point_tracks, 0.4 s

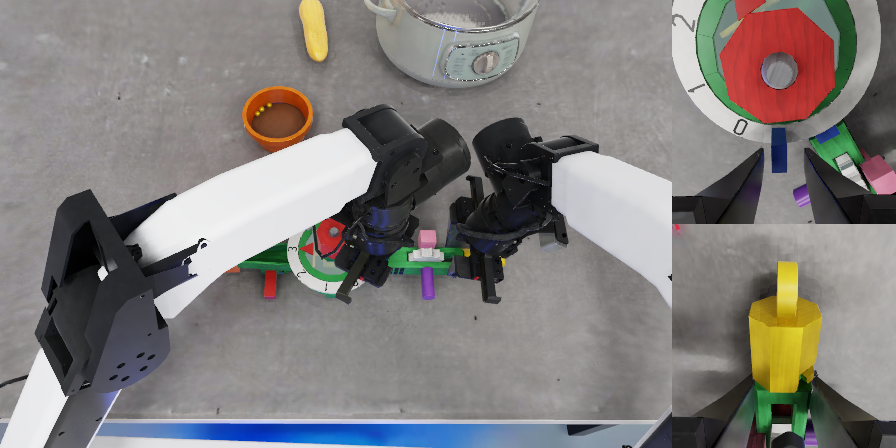R 154 49 746, -28 44 85, -2 89 -46, 30. L 50 48 683, 3 46 89, 51 -77 38, 25. Camera 706, 2 -46 -89
0: (499.1, 220.3, 0.643)
1: (450.3, 243.5, 0.757)
2: (453.2, 277.8, 0.734)
10: (381.0, 217.5, 0.576)
11: (386.0, 248.9, 0.692)
12: (368.3, 278.3, 0.675)

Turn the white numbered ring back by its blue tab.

0: (499.0, 220.3, 0.643)
1: (451.1, 253.6, 0.750)
2: (452.3, 267.3, 0.741)
10: (376.5, 221.4, 0.584)
11: (377.4, 252.8, 0.699)
12: (359.6, 281.1, 0.681)
